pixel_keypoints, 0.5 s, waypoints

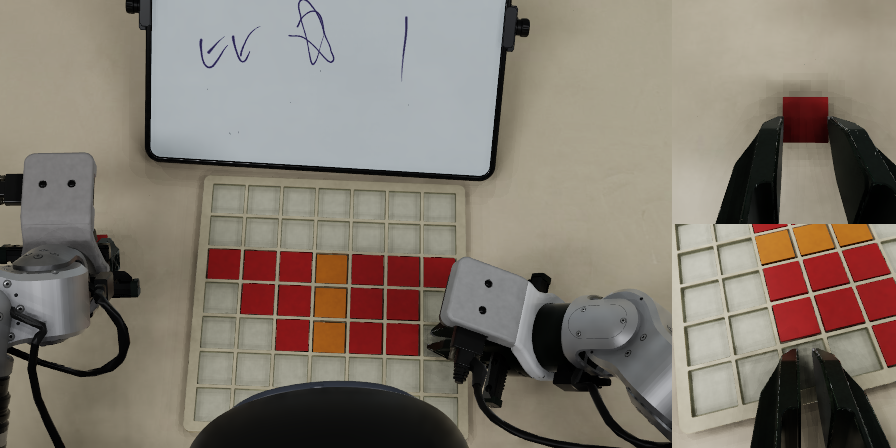R 83 91 886, -70 9 71, 26 -89 37, 8. L -196 23 890, -4 -16 99, 100 -2 4, 24. Camera 864, 2 -39 -92

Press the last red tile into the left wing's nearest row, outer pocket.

R733672502602702503609660502 L227594488312574484275554492
